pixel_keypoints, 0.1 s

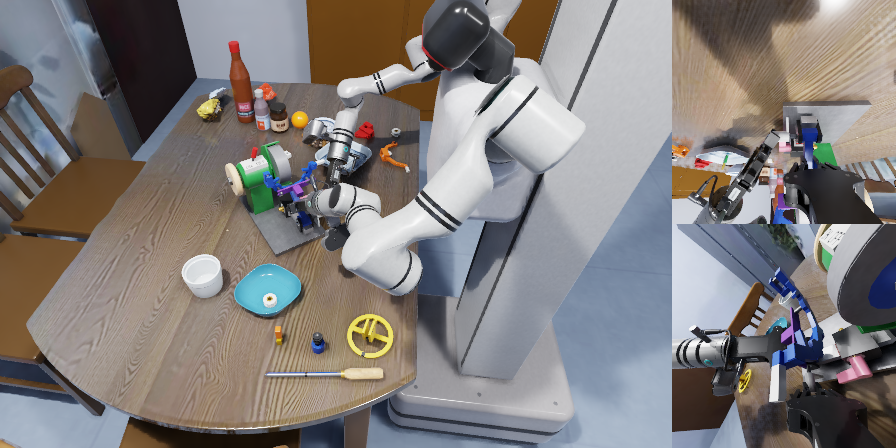R -28 -35 1101, -22 97 -13, -35 4 94, 16. L -94 -52 1071, -38 -4 92, -87 36 -35, 14. Camera 807, -1 -70 -71

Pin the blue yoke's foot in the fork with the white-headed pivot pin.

R498416496489480503486481490 L479469500459472502467467498
